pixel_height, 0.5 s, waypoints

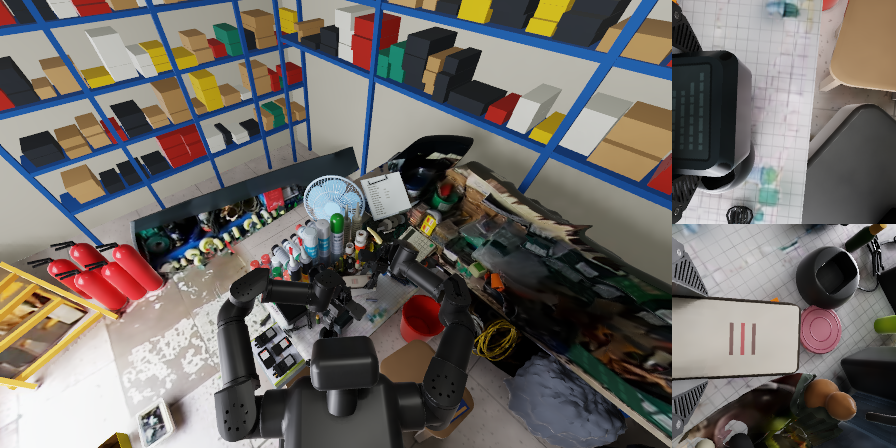R 140 1178 673, -38 92 -8, -9 5 100, 73. L 17 1153 472, 1 100 -1, -69 0 -72, 84. Camera 1255, 0 75 66, 100 0 0

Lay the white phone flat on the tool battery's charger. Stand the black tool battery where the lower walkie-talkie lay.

R364281077500500500459 L353326076500497499459
